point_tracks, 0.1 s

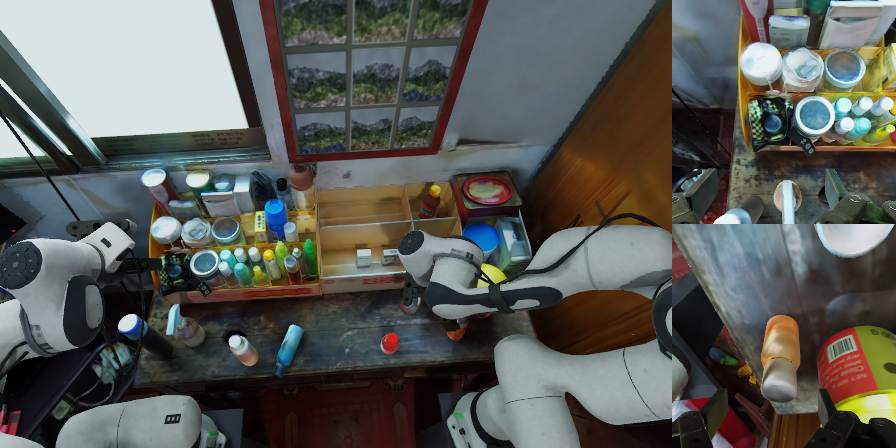R 341 256 1068, 49 60 63, 19 -78 59, 77. L -465 102 891, -1 12 99, 100 -7 2, 88. Camera 1179, -2 -55 -83
0: (443.1, 294.0, 0.993)
1: (456.4, 330.8, 1.039)
2: (456.6, 299.1, 1.097)
10: (109.2, 266.7, 0.772)
11: (162.0, 265.3, 0.892)
12: (116.1, 268.8, 0.890)

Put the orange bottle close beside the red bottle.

0: (443.3, 294.1, 0.995)
1: (457.2, 330.6, 1.041)
2: (457.2, 299.0, 1.098)
